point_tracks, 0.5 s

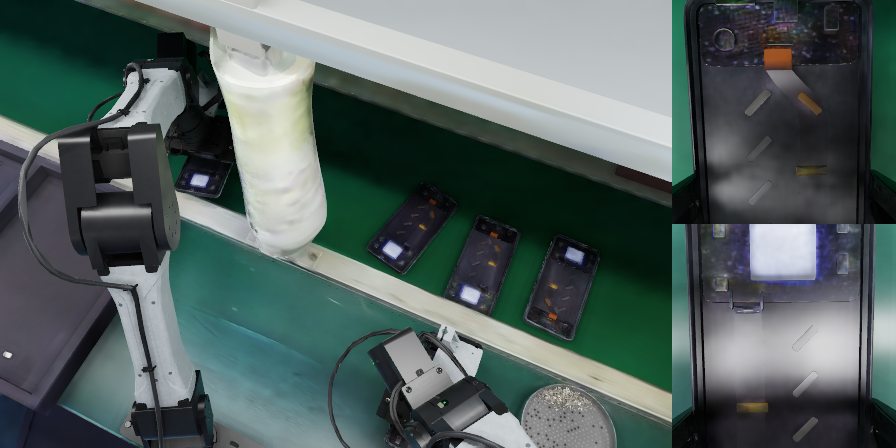R 129 248 749, 13 23 97, 92 35 -20, 80. L -217 -125 954, 7 26 96, 98 17 -11, 80. Camera 825, 0 -49 -87
0: (434.6, 415.6, 0.633)
1: (396.0, 390.9, 0.759)
2: (465.7, 421.4, 0.738)
10: (188.5, 121.9, 0.839)
11: (238.6, 156.4, 0.949)
12: (184.0, 147.6, 0.960)

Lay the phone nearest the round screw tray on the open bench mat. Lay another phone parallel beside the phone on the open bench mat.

0: (399.5, 407.6, 0.630)
1: (374.6, 383.1, 0.755)
2: (432.4, 410.7, 0.736)
10: (172.6, 134.6, 0.791)
11: (222.6, 166.0, 0.904)
12: (173.3, 158.7, 0.912)
